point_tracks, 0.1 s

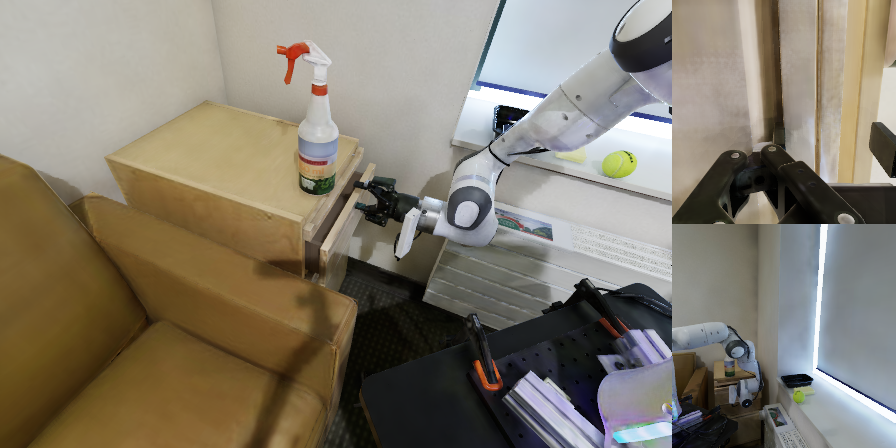R 51 -77 862, -93 -29 24, 6 -74 -66, 64. Camera 482, 7 -72 -69
0: (399.5, 207.2, 0.833)
1: (353.7, 207.1, 0.890)
2: (356.9, 181.5, 0.834)

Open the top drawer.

0: (415.1, 208.5, 0.819)
1: (367.4, 207.8, 0.874)
2: (371.8, 182.3, 0.816)
